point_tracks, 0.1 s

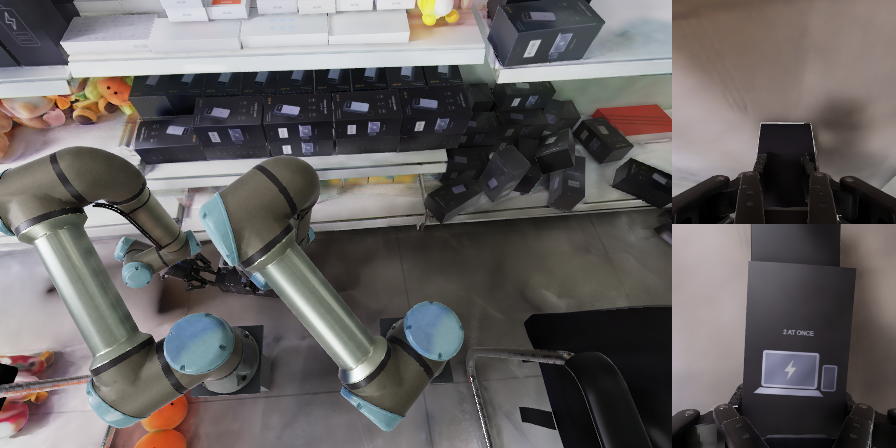R -279 198 1261, 1 49 87, 6 -87 49, 75. L -433 196 1273, 71 38 59, 6 -87 49, 34. Camera 1267, -1 -49 -87
0: (249.9, 266.8, 1.157)
1: (255.1, 292.8, 1.238)
2: (259.6, 267.4, 1.284)
10: (182.8, 268.2, 1.202)
11: (216.8, 271.6, 1.286)
12: (213.4, 285.8, 1.260)

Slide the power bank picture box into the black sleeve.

0: (249.9, 266.8, 1.157)
1: (255.1, 292.6, 1.238)
2: (259.6, 267.6, 1.284)
10: (186.4, 268.6, 1.203)
11: (220.2, 272.1, 1.286)
12: (216.9, 286.2, 1.260)
